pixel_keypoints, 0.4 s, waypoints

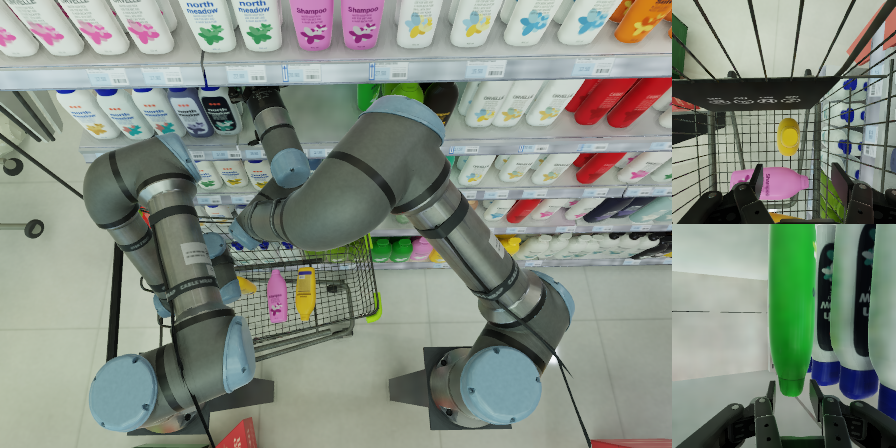R -198 -368 962, -36 -86 36, -93 34 -11, 39. L -367 163 1439, -9 34 93, -11 -94 33, 72. Camera 948, -1 -37 -93

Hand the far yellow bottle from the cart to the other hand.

R442418428433345430410359429 L386560508390553508390597504
